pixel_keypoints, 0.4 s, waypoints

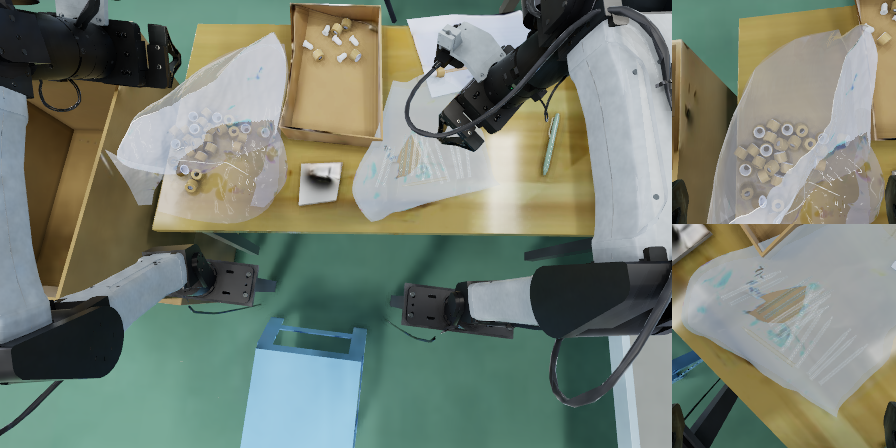R 190 -162 530, -22 9 97, 66 -72 22, 97. L -264 -226 474, 7 -39 92, 99 12 -2, 98. Camera 715, 0 -19 -98

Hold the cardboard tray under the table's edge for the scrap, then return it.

R692269480607366494658282480 L235242501347255501258241501
